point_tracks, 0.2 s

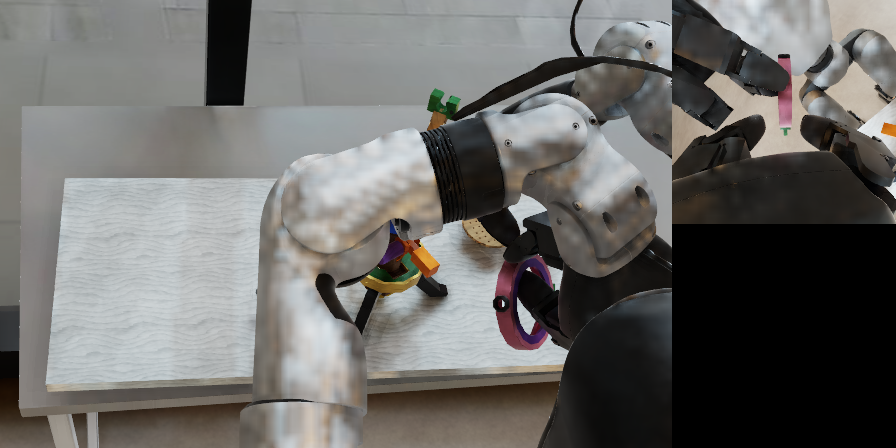R 158 12 694, 1 100 -5, -76 3 65, 31, tips -21 79 124, -19 117 116, -53 60 56. L 143 31 667, -38 -22 90, 33 87 35, 10, tips 1 74 125, 0 90 128, 42 40 58. Camera 780, 14 -61 -78
0: (532.8, 88.8, 0.699)
1: (564.9, 237.7, 0.677)
2: (506.9, 239.2, 0.710)
3: (-0.021, 0.079, 0.124)
4: (-0.019, 0.117, 0.116)
5: (-0.053, 0.060, 0.056)
10: (630.5, 312.9, 0.559)
11: (528.5, 280.5, 0.672)
12: (518.6, 247.2, 0.662)
13: (0.001, 0.074, 0.125)
14: (0.000, 0.090, 0.128)
15: (0.042, 0.040, 0.058)

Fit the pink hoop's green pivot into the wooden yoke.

0: (530.4, 101.8, 0.699)
1: (562.9, 250.8, 0.677)
2: (507.2, 252.3, 0.708)
10: (630.7, 313.1, 0.559)
11: (527.2, 275.2, 0.670)
12: (520.6, 252.8, 0.663)
